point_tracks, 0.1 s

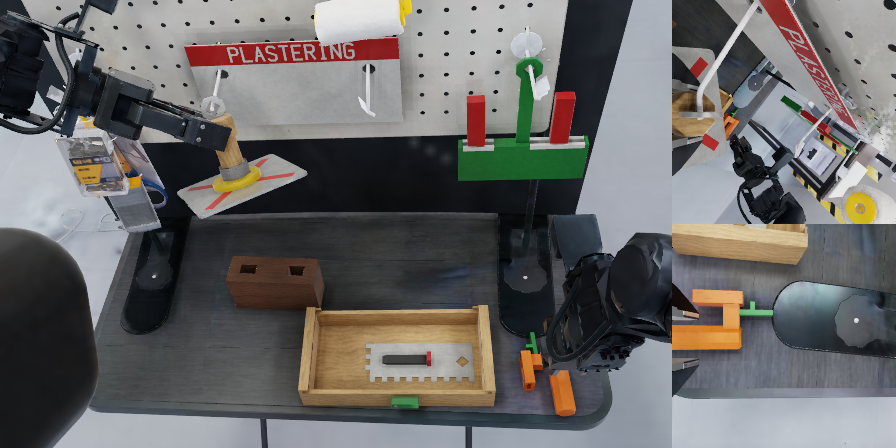R 292 174 865, 12 43 90, 99 -6 -11, 29. L -134 -99 755, 90 28 35, 26 30 -92, 32. Camera 883, -12 -63 -76
0: (588.2, 335.8, 0.758)
1: (548.5, 363.3, 0.868)
2: (588.9, 362.0, 0.862)
10: (103.0, 95.9, 0.714)
11: (216.4, 137.7, 0.732)
12: (211.8, 129.0, 0.779)

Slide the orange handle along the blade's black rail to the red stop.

0: (588.2, 335.6, 0.758)
1: (548.3, 363.4, 0.868)
2: (589.1, 361.9, 0.862)
10: (104.8, 95.8, 0.721)
11: (215.6, 138.2, 0.749)
12: (212.2, 129.4, 0.783)
